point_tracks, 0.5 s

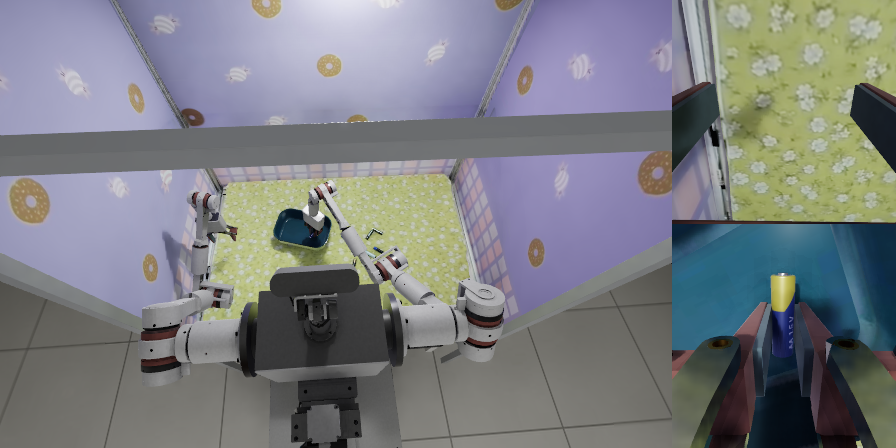R -98 38 1425, -6 43 90, 79 58 -22, 13. L -456 66 1339, 3 48 88, 100 -6 0, 78. Camera 1298, -1 -50 -87
0: (313.6, 220.8, 1.317)
1: (310.7, 230.6, 1.429)
2: (316.5, 235.0, 1.422)
10: (214.4, 226.1, 1.234)
11: (236.7, 239.2, 1.339)
12: (212.7, 240.8, 1.339)

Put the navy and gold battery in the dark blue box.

0: (314.2, 222.1, 1.329)
1: (311.7, 231.9, 1.441)
2: (316.7, 235.6, 1.435)
10: (214.4, 226.2, 1.234)
11: (236.7, 239.3, 1.339)
12: (212.8, 240.8, 1.339)
